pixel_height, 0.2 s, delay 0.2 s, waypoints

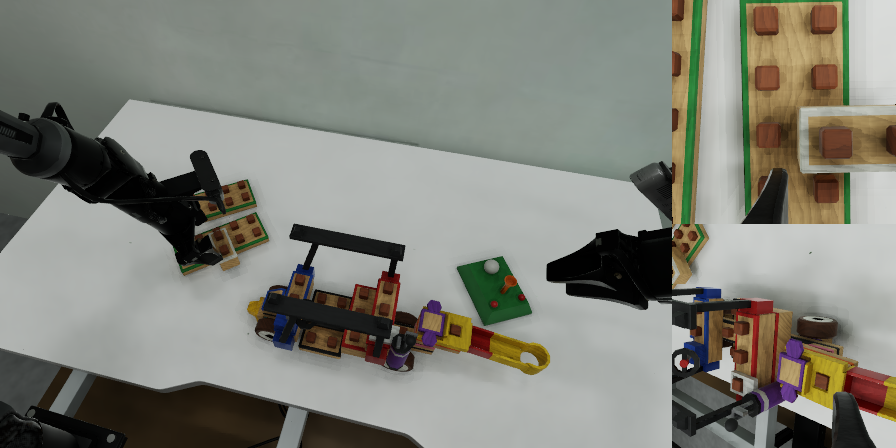R 262 417 219, -59 76 26, 78 62 -8, 36. L -209 561 366, 31 94 15, 45 -1 -89, 77. Camera 643, 0 82 57, 100 0 0

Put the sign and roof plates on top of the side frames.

R569278226500500500499 L214242061500501499501
